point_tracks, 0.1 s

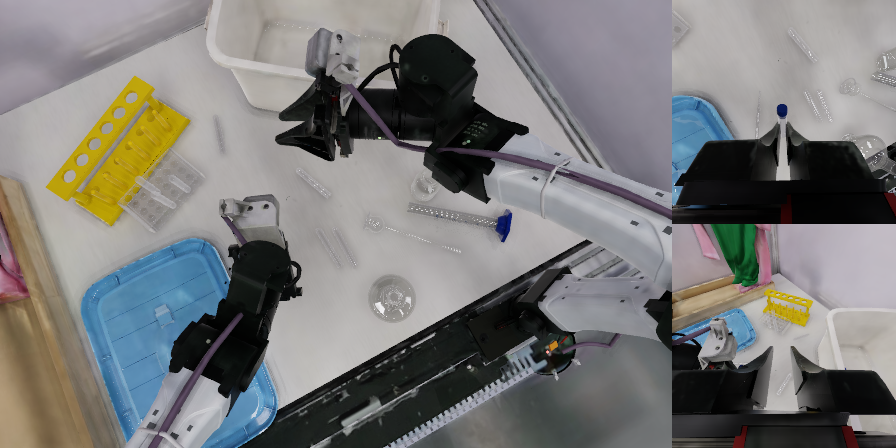R -64 -126 547, -99 -7 15, 10 -97 23, 27. L -85 56 679, 9 -51 86, 99 -7 -14, 10. Camera 741, -1 -21 -98
0: (380.5, 128.3, 0.529)
1: (283.6, 142.1, 0.542)
2: (288.4, 108.0, 0.553)
10: (265.0, 311.3, 0.576)
11: (291.6, 258.9, 0.677)
12: (272.9, 260.1, 0.682)

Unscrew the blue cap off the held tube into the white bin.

0: (383.4, 159.0, 0.532)
1: (285.7, 166.8, 0.541)
2: (292.2, 131.5, 0.551)
10: (257.0, 309.9, 0.565)
11: (285.8, 245.4, 0.650)
12: (273.2, 245.0, 0.654)
